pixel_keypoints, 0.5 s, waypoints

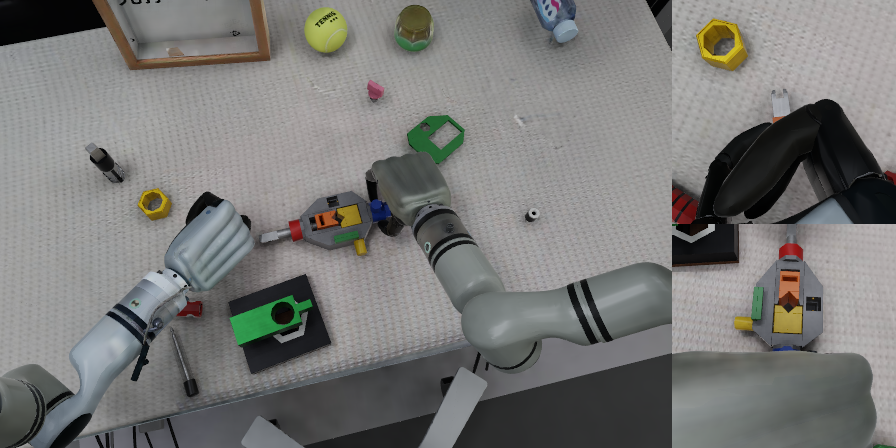R 62 -16 805, -48 42 77, -29 -91 31, 28, tips -16 97 109, -33 122 134, -29 87 77, -41 86 60, -60 81 54. L -173 2 775, -21 -9 97, 88 -46 15, 15, tips 15 96 107, 41 110 135, 36 84 80, 49 85 63, 64 81 53. Camera 770, 0 -32 -95

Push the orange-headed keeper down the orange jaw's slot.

R593422500545493505541474495t500500501i500500500 L366479473403484476394502483t500500500l500500500
